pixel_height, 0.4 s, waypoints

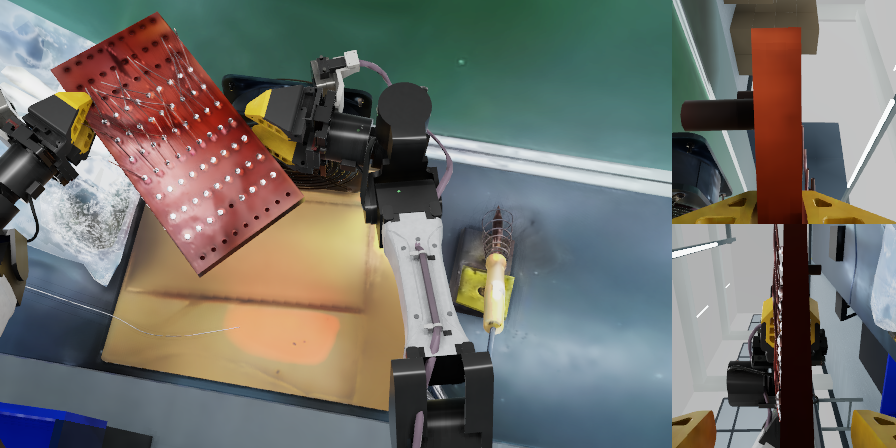R -91 793 398, -98 0 21, 0 100 -1, 51. L -303 801 423, 58 2 81, 0 -100 3, 13. Camera 1102, 0 95 32, 100 0 0

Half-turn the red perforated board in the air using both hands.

R260119297497500500501 L084106301500500500487
